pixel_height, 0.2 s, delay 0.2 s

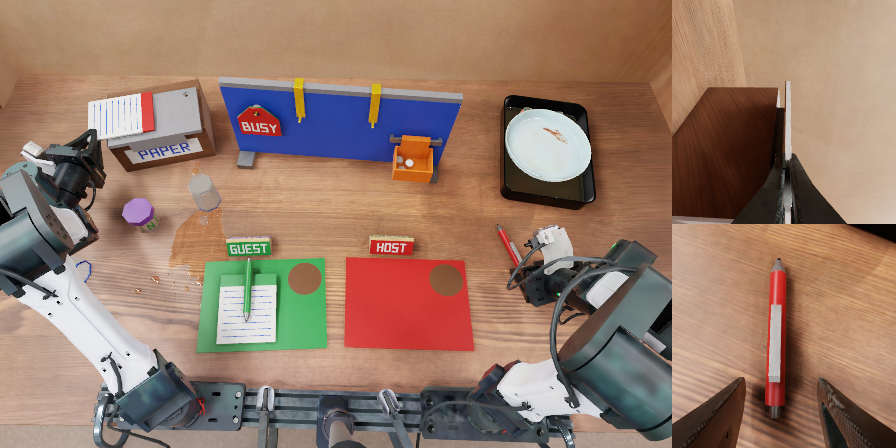R 376 778 294, -17 79 58, 96 -1 29, 50. L -480 687 539, 11 5 99, 1 -100 5, 5. Camera 799, 1 89 45, 100 -1 0

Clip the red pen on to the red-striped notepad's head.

R525273016498500501501 L092136112500500500495
